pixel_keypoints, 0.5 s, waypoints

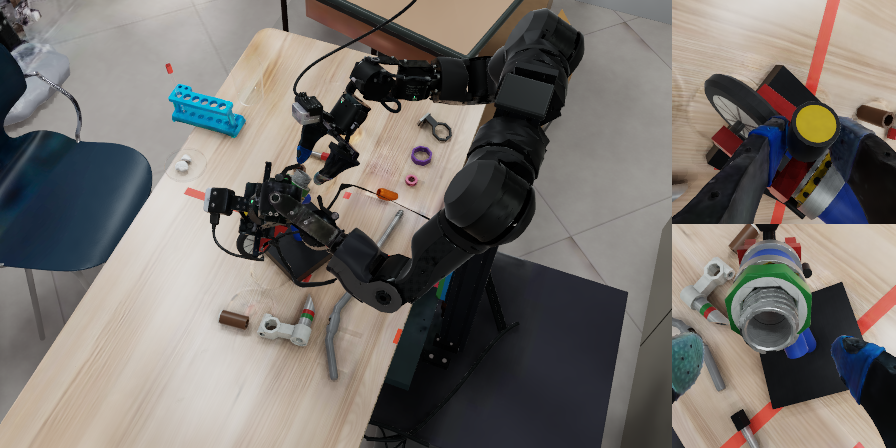R -49 -97 1301, -56 78 27, -44 -56 71, 71. L -151 -16 1298, -32 9 94, 13 -98 14, 23. Camera 1240, 0 -56 -83

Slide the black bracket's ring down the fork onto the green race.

R590339559541409577538360573 L432475500418478499416495501
